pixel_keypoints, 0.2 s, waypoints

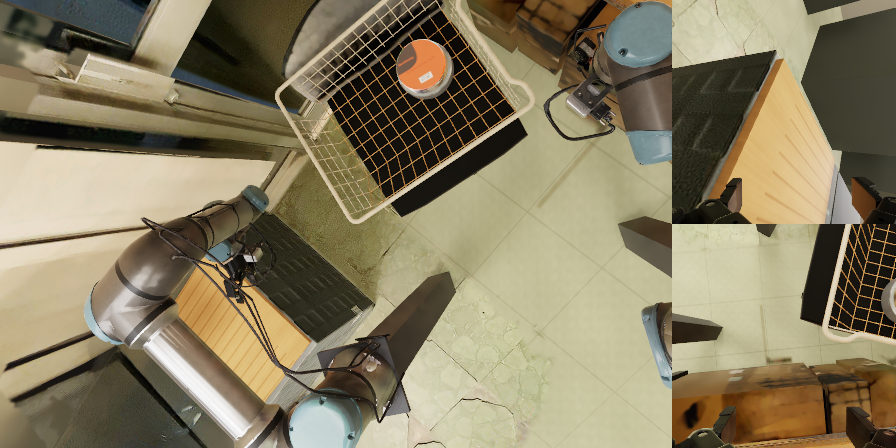R 476 -250 881, 35 -7 93, -68 -71 20, 87. L -273 214 1539, 19 83 53, -31 56 -77, 88. Camera 1442, -36 8 -93

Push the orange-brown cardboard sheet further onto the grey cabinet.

R778268500791321499742261500 L397556478402619479417584480
